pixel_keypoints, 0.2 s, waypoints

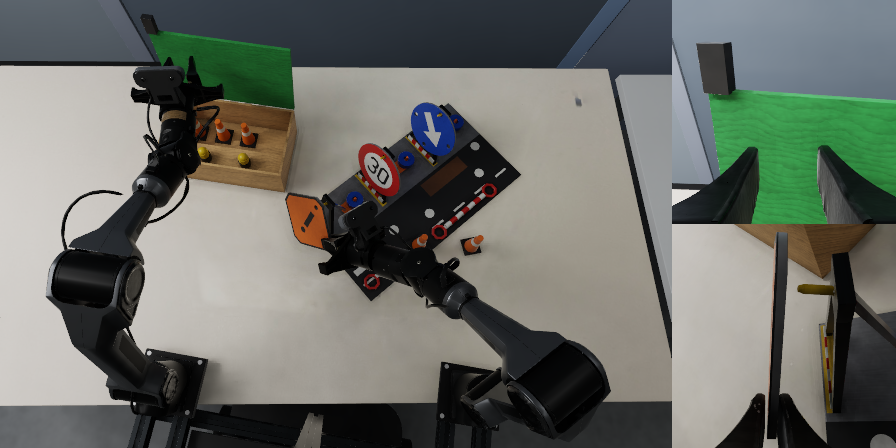R -16 35 884, -70 -16 70, 69 -40 60, 5. L -296 -304 856, -8 -89 44, 100 -6 6, 35. Camera 970, 1 -30 -95

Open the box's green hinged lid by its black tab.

R538545500489530502495524498 L351345508378283522346280522
